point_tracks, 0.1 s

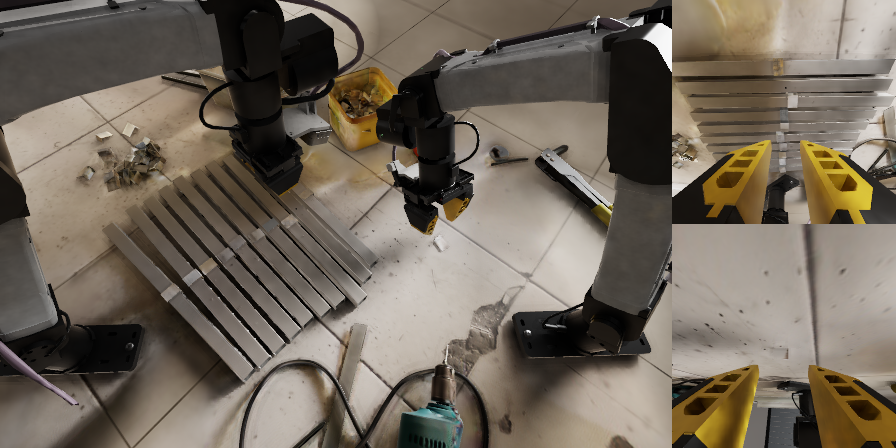R 186 -4 584, 22 78 59, 85 -45 28, 48. L -98 -70 501, -3 51 86, 68 65 -36, 28. Camera 547, 1 -49 -87
0: (436.5, 162.8, 0.513)
1: (424.3, 230.2, 0.574)
2: (452.7, 213.4, 0.594)
10: (260.3, 118.0, 0.398)
11: (282.7, 188.5, 0.492)
12: (264.0, 170.0, 0.510)

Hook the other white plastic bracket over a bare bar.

0: (435.5, 175.5, 0.522)
1: (425.5, 240.6, 0.583)
2: (453.4, 222.5, 0.602)
10: (260.3, 117.9, 0.398)
11: (282.8, 188.5, 0.492)
12: (264.0, 170.1, 0.509)
